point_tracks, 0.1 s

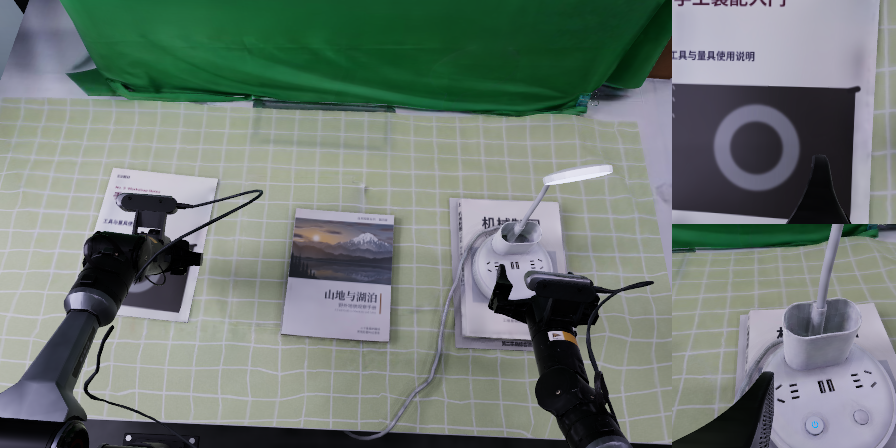R 312 83 841, 10 -59 80, 99 12 -4, 99. L -282 51 898, -4 5 100, 100 9 4, 44. Camera 949, 1 -38 -93
0: (552.6, 335.3, 0.745)
1: (497.4, 272.4, 0.844)
2: (574.6, 281.7, 0.839)
10: (144.3, 254.6, 0.778)
11: (186.2, 256.1, 0.899)
12: (147.4, 252.8, 0.896)

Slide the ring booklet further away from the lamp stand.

done
